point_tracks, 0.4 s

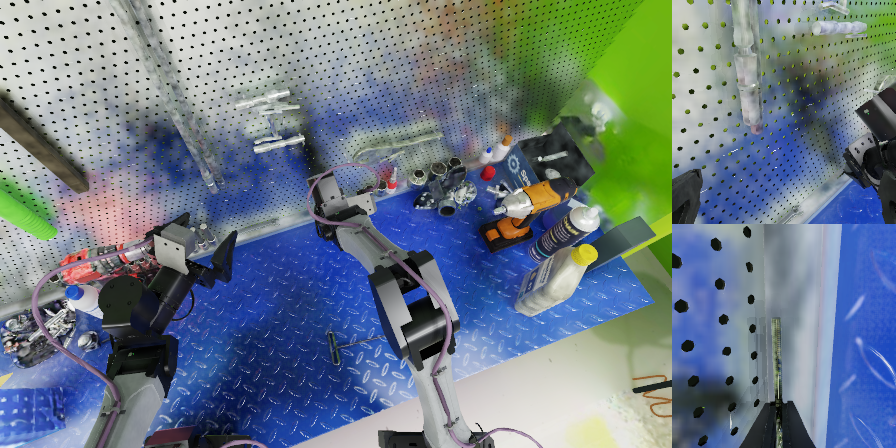R -8 -44 965, -5 -21 98, 28 94 21, 3. L -222 8 675, 37 -80 47, 93 34 -16, 89. Camera 892, 1 -44 -90
0: (334.9, 215.5, 0.848)
1: (331.5, 202.0, 0.962)
2: (334.1, 210.8, 0.967)
10: (168.7, 289.5, 0.619)
11: (236.1, 239.4, 0.667)
12: (181.1, 218.3, 0.684)

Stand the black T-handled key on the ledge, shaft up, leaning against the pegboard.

0: (335.8, 215.0, 0.848)
1: (330.4, 198.8, 0.961)
2: (334.9, 213.2, 0.969)
10: (168.5, 289.4, 0.619)
11: (236.1, 239.5, 0.667)
12: (181.0, 218.1, 0.684)
